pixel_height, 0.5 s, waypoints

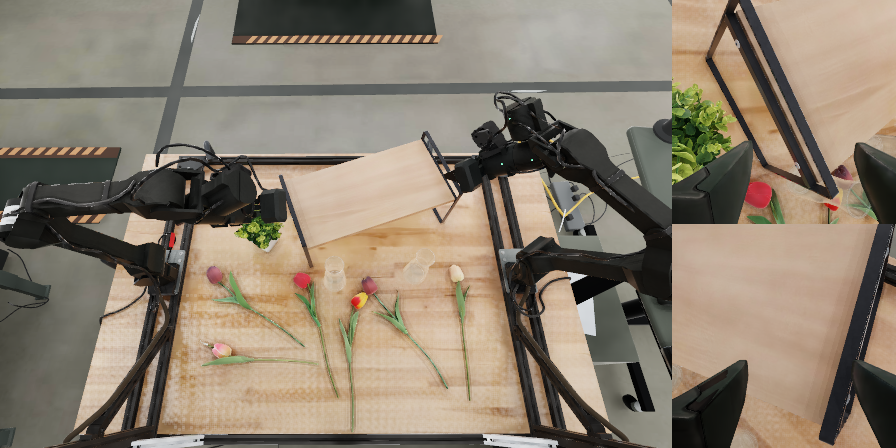R 273 691 442, -59 76 27, 73 35 59, 55. L -143 677 336, 51 78 36, 86 -49 -15, 55. Camera 917, 0 91 41, 100 0 0

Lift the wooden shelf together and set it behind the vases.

R457153219464523473491 L285200225451460529491
